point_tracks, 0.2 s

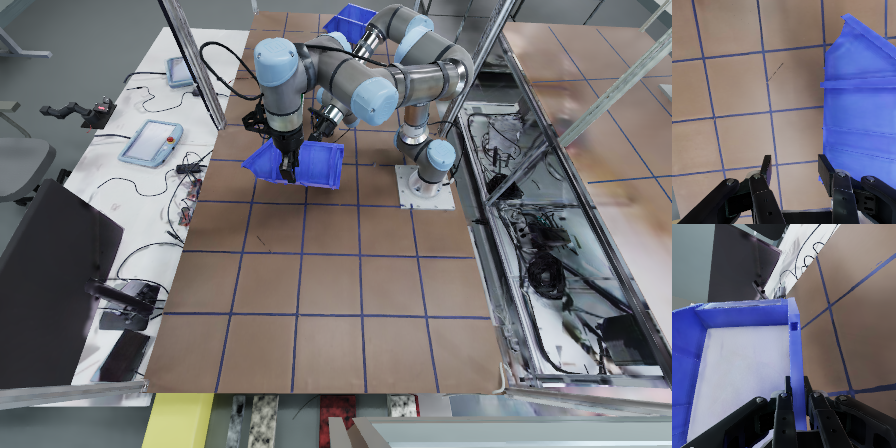R -126 -269 1062, -58 81 3, 1 -3 100, 14. L -118 -144 737, -4 47 88, 9 -87 48, 54. Camera 1019, 4 -48 -88
0: (321.7, 131.4, 1.059)
1: (303.7, 155.3, 1.045)
2: (304.8, 157.2, 1.079)
10: (288.1, 139.2, 0.632)
11: (295.4, 161.7, 0.755)
12: (290.9, 182.6, 0.720)

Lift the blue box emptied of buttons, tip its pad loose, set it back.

0: (322.1, 129.3, 1.061)
1: (303.9, 151.4, 1.035)
2: (304.5, 153.6, 1.055)
10: (288.2, 139.1, 0.631)
11: (295.5, 161.7, 0.755)
12: (291.0, 182.6, 0.719)
